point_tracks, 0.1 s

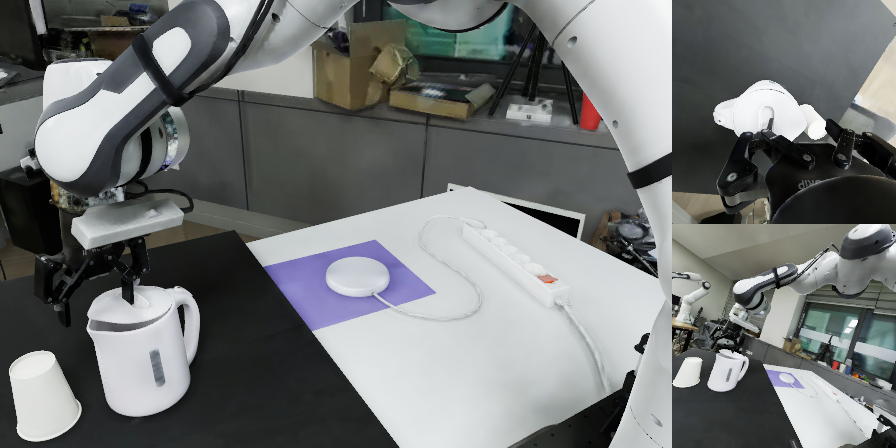R -337 127 771, -9 94 34, -63 21 -75, 88. Camera 650, 0 -89 -45
0: (92.6, 234.9, 0.730)
1: (132.6, 301.4, 0.811)
2: (59.5, 327.2, 0.731)

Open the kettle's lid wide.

0: (87.9, 223.5, 0.716)
1: (133.0, 289.6, 0.800)
2: (58.5, 317.4, 0.723)
